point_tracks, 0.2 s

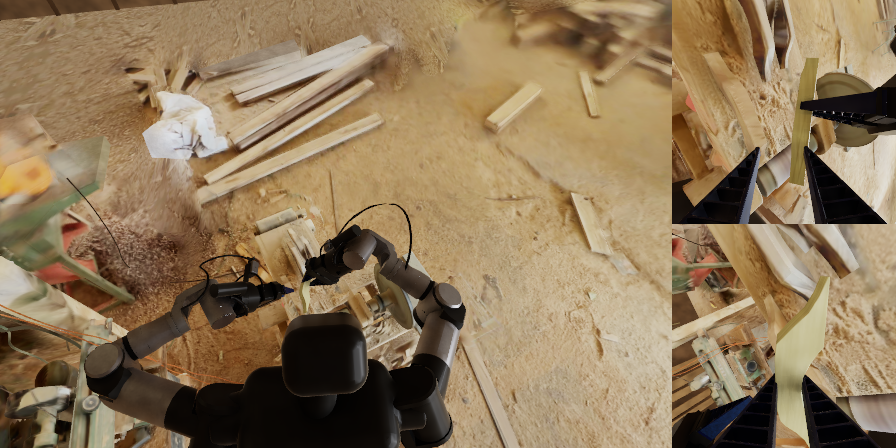R -98 194 1241, -60 39 70, 78 49 40, 24. L -159 221 1196, 56 1 83, 76 -42 -50, 43. Camera 1228, -2 -56 -83
0: (328.0, 271.4, 1.158)
1: (301.5, 279.3, 1.233)
2: (312.0, 284.9, 1.250)
10: (259.6, 298.2, 1.096)
11: (293.6, 289.3, 1.180)
12: (280.1, 295.7, 1.212)

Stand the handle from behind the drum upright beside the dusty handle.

0: (328.7, 271.9, 1.162)
1: (302.9, 281.9, 1.234)
2: (307.6, 284.0, 1.244)
10: (259.7, 299.6, 1.100)
11: (294.7, 289.3, 1.178)
12: (281.8, 295.2, 1.214)
